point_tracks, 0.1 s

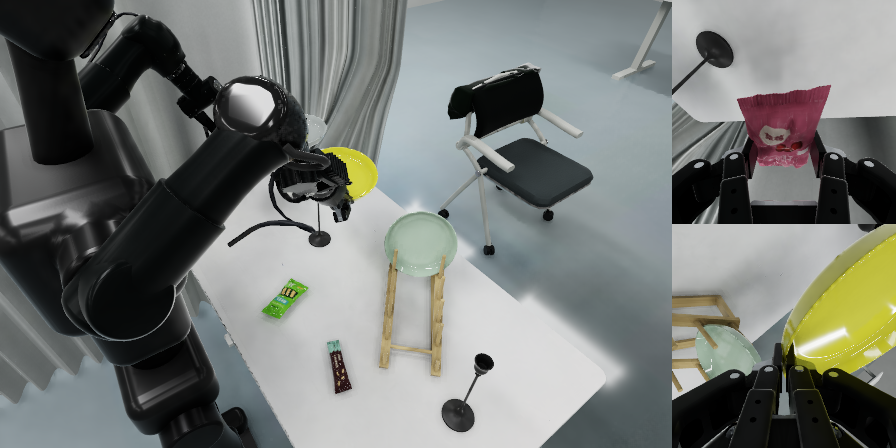R 28 -54 942, 35 16 92, -15 -96 23, 5. L -268 -182 1257, 3 28 96, -94 34 -7, 49. Camera 901, 0 -73 -68
0: (329.0, 187.6, 0.832)
1: (349.1, 205.7, 0.940)
2: (347.4, 195.1, 0.945)
10: (237.6, 146.1, 1.142)
11: (237.1, 168.0, 1.255)
12: (258.6, 160.5, 1.259)

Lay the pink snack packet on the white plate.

0: (327.4, 183.7, 0.849)
1: (346.4, 200.7, 0.958)
2: (344.3, 192.8, 0.963)
10: (234.7, 136.2, 1.122)
11: (236.0, 158.3, 1.237)
12: (257.1, 152.0, 1.238)
